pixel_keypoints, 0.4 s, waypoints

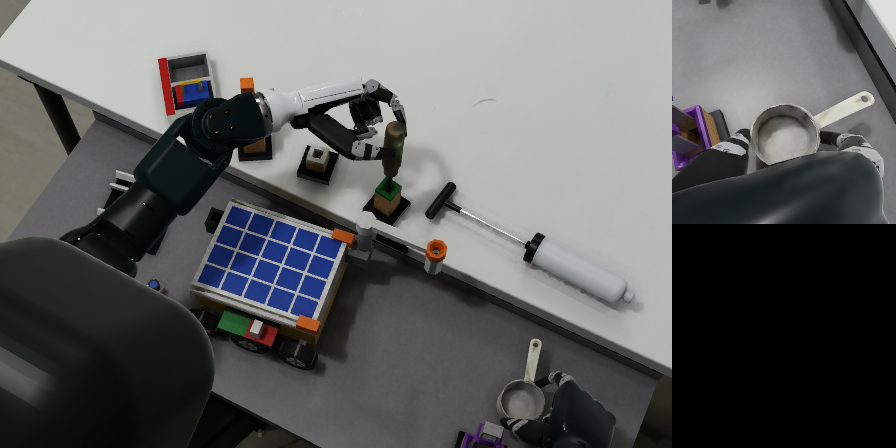R 239 231 1261, -53 -10 84, 67 -66 35, 55, tips -23 88 170, -28 164 191, -35 84 132, -58 91 125, -76 101 110. L 76 -100 1213, 87 46 -16, 48 -78 40, 23, tips 35 83 176, 43 145 193, 45 88 133, 67 94 123, 84 103 107. Camera 1214, 0 -44 -90

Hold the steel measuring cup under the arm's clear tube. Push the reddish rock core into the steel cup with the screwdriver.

R716625508637645505645615494t500499500i500501500 L488281451577348442567366450t500499500i500500500
